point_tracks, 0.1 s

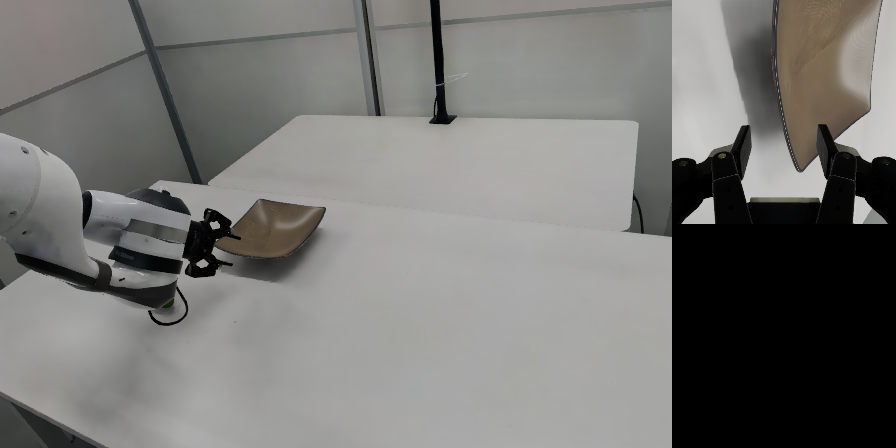R -225 56 1061, 49 22 84, 29 -95 7, 56. Camera 677, -18 -83 -53
0: (189.7, 239.7, 0.960)
1: (225.7, 267.2, 1.059)
2: (236.7, 233.5, 1.064)

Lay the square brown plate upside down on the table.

0: (193.5, 240.3, 0.973)
1: (228.9, 265.3, 1.074)
2: (237.5, 231.5, 1.079)
